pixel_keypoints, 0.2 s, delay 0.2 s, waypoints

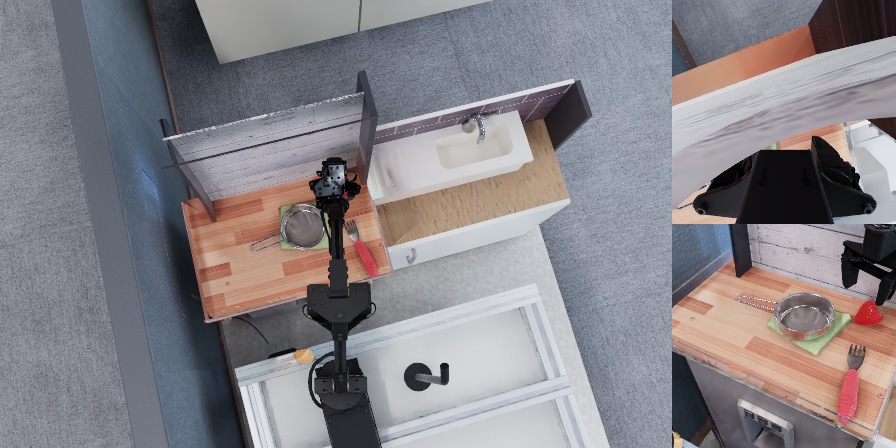R -3 -64 1399, 0 20 98, 100 8 -2, 51. Camera 1438, 0 -20 -98

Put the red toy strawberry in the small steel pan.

R503426530487448527520451528
